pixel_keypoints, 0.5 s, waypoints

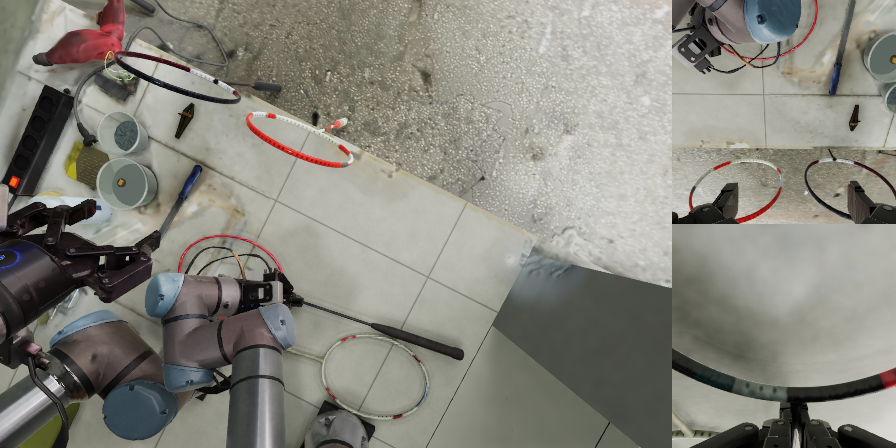R -91 177 830, 68 18 71, 30 -95 -5, 8. L -265 -4 453, 26 -44 86, -90 -44 4, 87. Camera 854, -5 3 -100

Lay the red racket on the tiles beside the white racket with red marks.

R419608516458625515465596514
